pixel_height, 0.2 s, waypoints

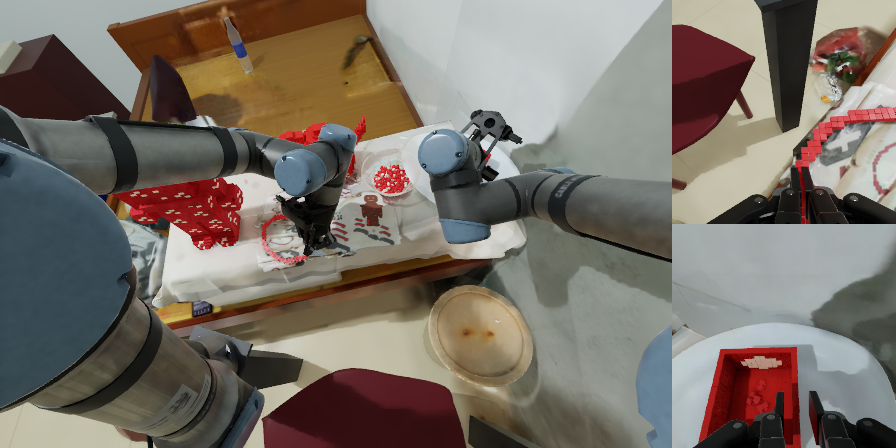R 281 568 452, 51 72 47, 64 6 -77, 23. L -162 635 264, -37 82 -43, -76 1 65, 5. Camera 654, -12 88 47, 99 14 0

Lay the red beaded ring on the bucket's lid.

R476163086500500500501 L307248036500500500495
